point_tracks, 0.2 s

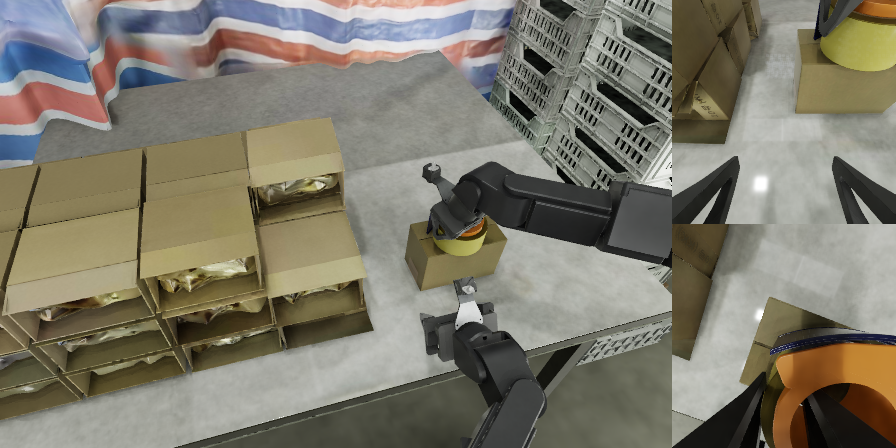R 214 14 878, -18 48 86, 81 -42 41, 29. L 195 162 794, -21 -23 95, 97 -20 17, 78. Camera 800, -1 -69 -73
0: (470.3, 199.7, 0.775)
1: (434.5, 236.6, 0.868)
2: (452.1, 226.0, 0.888)
10: (479.1, 346.8, 0.680)
11: (469.3, 307.5, 0.803)
12: (418.9, 320.0, 0.786)

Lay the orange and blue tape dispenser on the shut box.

0: (468.7, 202.1, 0.777)
1: (439.2, 235.4, 0.877)
2: (446.3, 231.0, 0.885)
10: (479.2, 346.8, 0.680)
11: (469.7, 307.4, 0.803)
12: (418.5, 320.1, 0.786)
